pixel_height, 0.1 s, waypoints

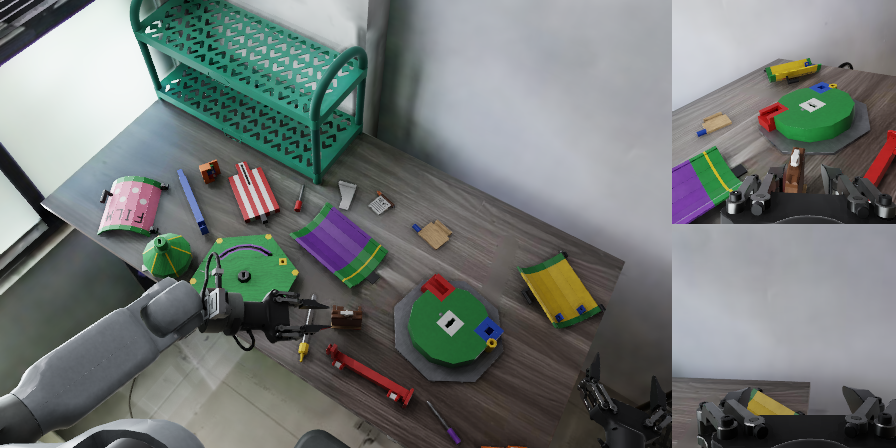R 463 864 254, 38 28 88, 91 4 -40, 89. L -21 963 377, 87 46 16, 12 13 -99, 37. Camera 1073, 0 86 52, 100 0 0

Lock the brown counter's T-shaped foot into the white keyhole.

L323313095500511505499
